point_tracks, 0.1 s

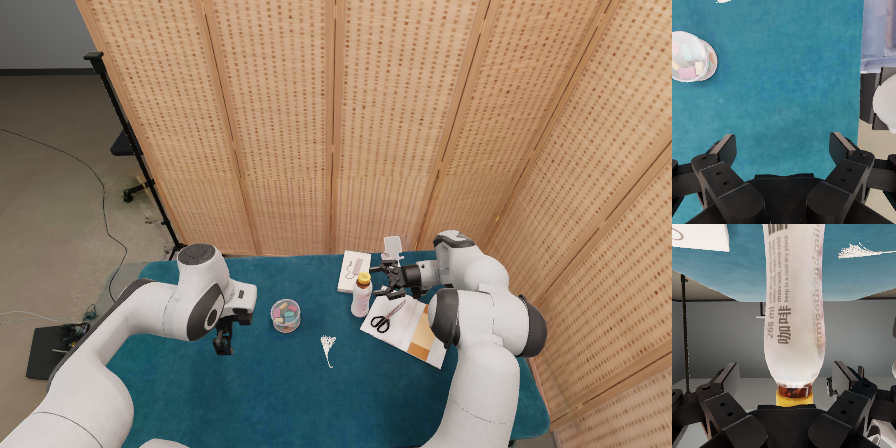R 125 195 1165, -99 15 4, 8 72 -69, 85. L -269 289 894, 0 71 70, 1 70 -71, 84. Camera 1141, 2 -70 -72
0: (408.1, 276.5, 1.161)
1: (370.5, 269.0, 1.201)
2: (375.4, 294.8, 1.129)
10: (221.9, 310.5, 0.809)
11: (228.4, 354.6, 0.857)
12: (236.4, 317.1, 0.931)

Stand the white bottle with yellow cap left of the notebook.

0: (423.7, 269.8, 1.156)
1: (385.5, 261.9, 1.195)
2: (391.2, 287.5, 1.123)
10: (221.9, 310.4, 0.809)
11: (228.4, 354.6, 0.857)
12: (236.4, 317.1, 0.931)
